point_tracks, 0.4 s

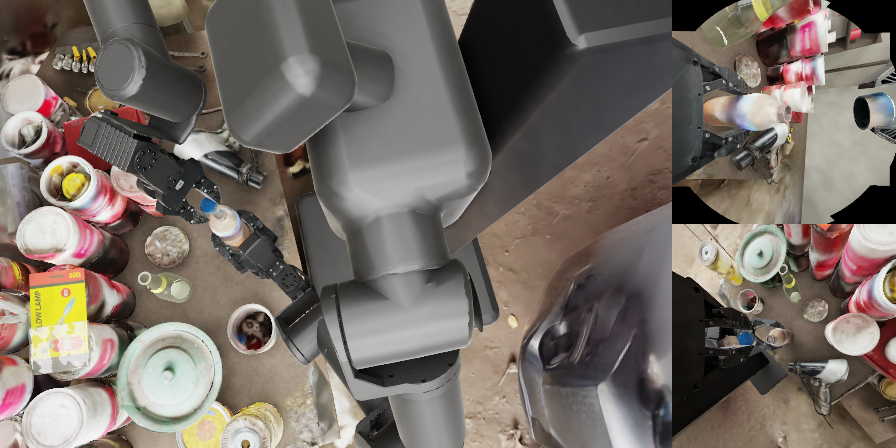R -230 -35 791, 17 30 94, 51 -84 17, 31. L -243 1 976, -69 -53 49, 68 -71 19, 64. Camera 1175, 0 -26 -96
0: (174.3, 178.5, 0.678)
1: (200.7, 216.6, 0.787)
2: (216.6, 192.8, 0.796)
10: (259.3, 254.6, 0.917)
11: (240.3, 211.1, 0.984)
12: (212.9, 237.7, 0.968)

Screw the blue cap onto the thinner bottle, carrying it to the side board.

0: (184.2, 177.4, 0.680)
1: (206.6, 206.9, 0.793)
2: (211.8, 197.2, 0.798)
10: (259.3, 254.6, 0.917)
11: (233.7, 217.5, 0.980)
12: (219.7, 231.1, 0.972)
